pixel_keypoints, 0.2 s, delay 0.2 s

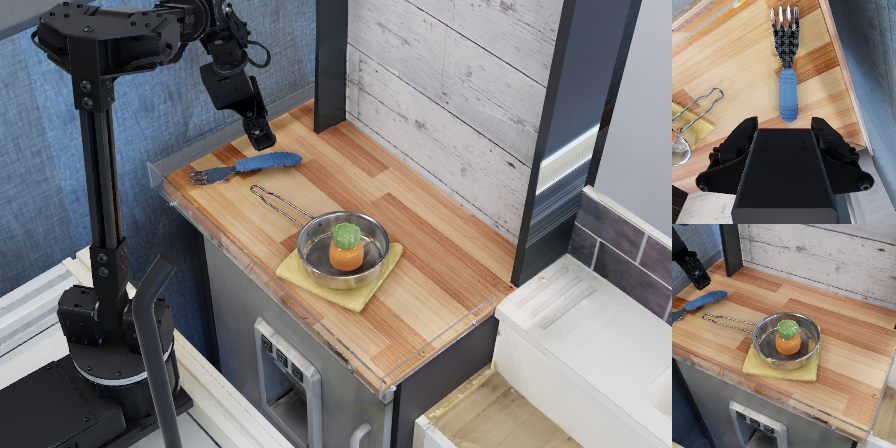R -90 -119 1144, 26 63 73, -22 -69 69, 48. Camera 816, 0 -69 -72

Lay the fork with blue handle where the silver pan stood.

R379213484419363483410305487
